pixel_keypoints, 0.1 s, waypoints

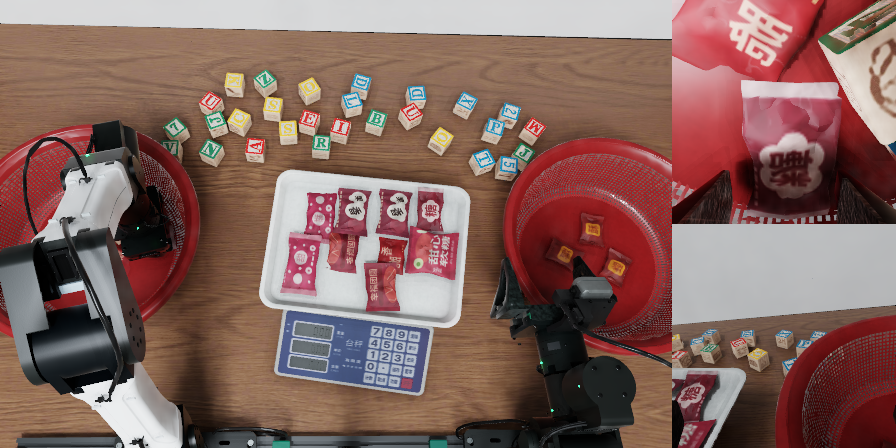R 277 57 767, -7 -91 41, 99 -1 13, 100. L -293 25 927, -4 35 94, -28 -90 33, 49. Camera 913, 4 -35 -94

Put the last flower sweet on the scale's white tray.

R725697500662564499748562500 L303486515321500513329561508
